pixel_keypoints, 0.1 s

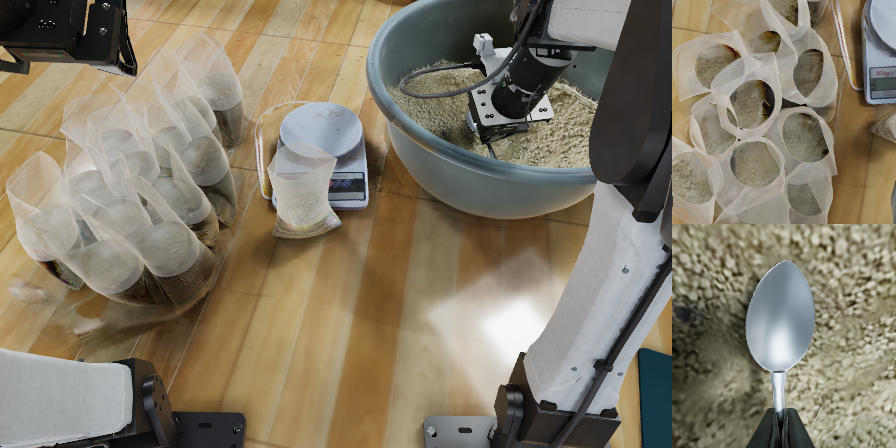R 230 -135 670, -5 33 94, 98 -14 11, 5. L -240 -148 400, 0 14 99, 100 4 -1, 98. Camera 545, -1 -58 -81

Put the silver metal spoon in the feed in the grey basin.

R685294506634369505665363508
